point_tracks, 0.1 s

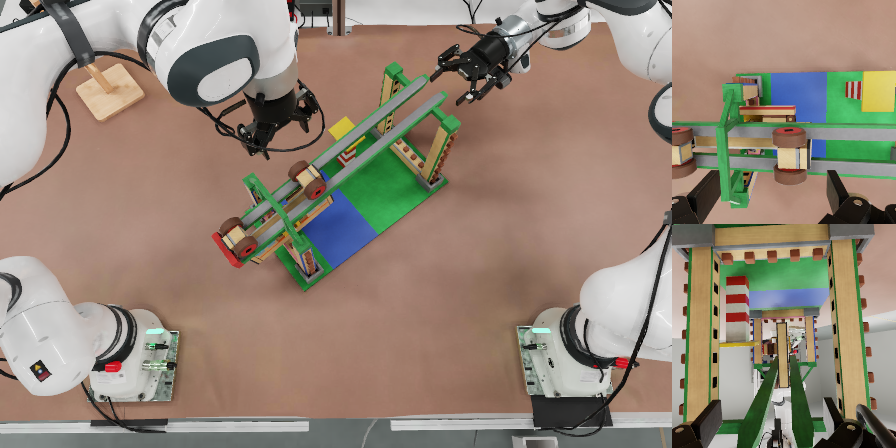R 262 -322 978, -76 65 3, 62 73 -29, 87. L -95 -153 755, 4 34 94, 79 -59 18, 87. Camera 1036, -1 -35 -94
0: (481.3, 59.0, 0.975)
1: (428.5, 78.0, 0.994)
2: (459.0, 105.9, 0.962)
10: (273.4, 102.9, 0.642)
11: (308.0, 126.9, 0.764)
12: (262.1, 158.3, 0.746)

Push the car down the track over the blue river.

done
